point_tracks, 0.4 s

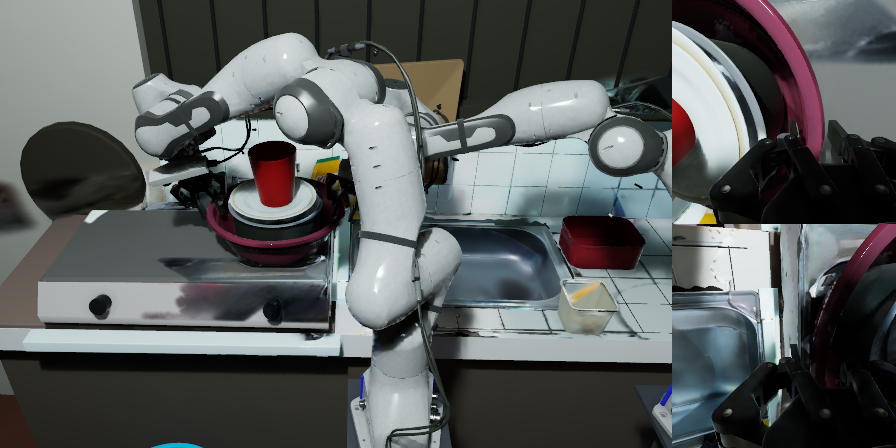R 16 -24 1420, -31 78 54, -95 -28 -13, 38. L -297 -29 1428, 29 79 53, -96 24 17, 40. Camera 1057, 0 -85 -53
0: (359.2, 172.2, 1.355)
1: (354.1, 217.2, 1.424)
2: (331.2, 210.3, 1.416)
10: (191.2, 169.9, 1.364)
11: (200.9, 214.9, 1.433)
12: (223.9, 208.8, 1.423)

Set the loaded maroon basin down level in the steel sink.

0: (357.3, 172.2, 1.357)
1: (344.4, 214.1, 1.426)
2: (336.5, 211.7, 1.423)
10: (192.2, 169.6, 1.367)
11: (209.0, 212.1, 1.435)
12: (216.8, 210.2, 1.432)
